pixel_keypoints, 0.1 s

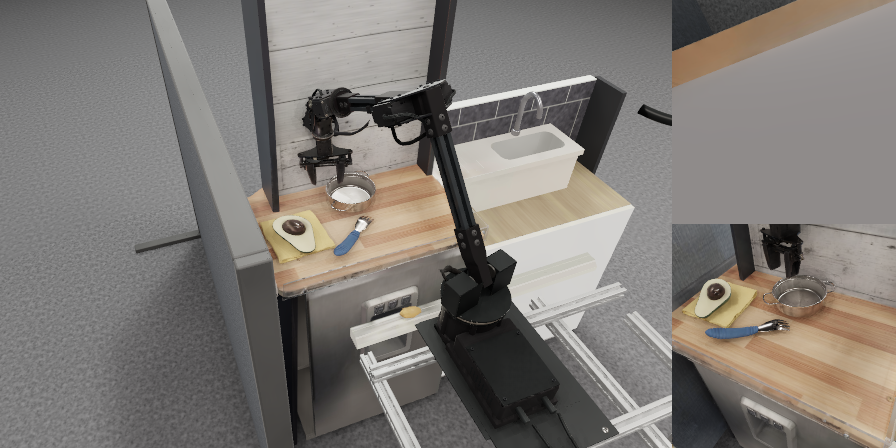R -18 -92 1036, 7 75 66, 100 -6 -3, 40. Camera 675, 0 -75 -66

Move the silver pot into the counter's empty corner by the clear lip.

R485351500476432501504430501
